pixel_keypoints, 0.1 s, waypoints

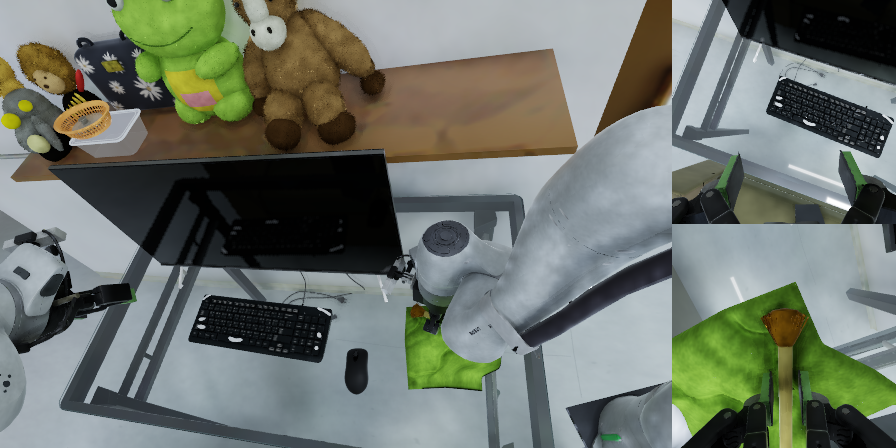R 231 208 871, 18 55 82, 44 -79 43, 26. L -393 136 671, 11 12 99, 95 -30 -7, 87. Camera 910, -24 -57 -79

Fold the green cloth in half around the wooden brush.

R604608503599652503605626503
